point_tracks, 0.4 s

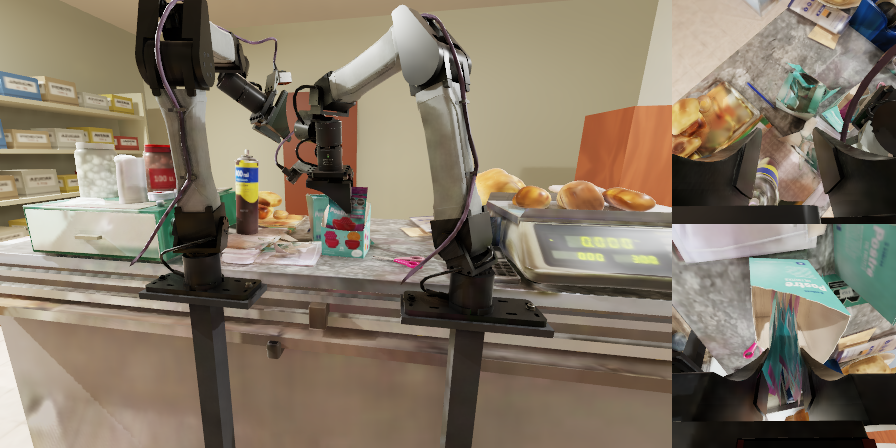R 25 -45 744, 3 91 41, 15 -41 90, 32. L -145 -238 836, 71 40 58, 57 17 -80, 60. Camera 243, 0 -97 -22
0: (345.3, 155.4, 0.695)
1: (344.9, 209.2, 0.720)
2: (347.5, 201.6, 0.767)
10: (243.5, 109.3, 0.766)
11: (289.2, 135.5, 0.804)
12: (276.4, 137.3, 0.868)

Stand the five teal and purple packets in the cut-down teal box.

0: (344.6, 169.9, 0.705)
1: (347.5, 220.8, 0.735)
2: (348.5, 218.2, 0.754)
10: (243.5, 109.3, 0.766)
11: (289.1, 135.5, 0.804)
12: (276.5, 137.3, 0.868)
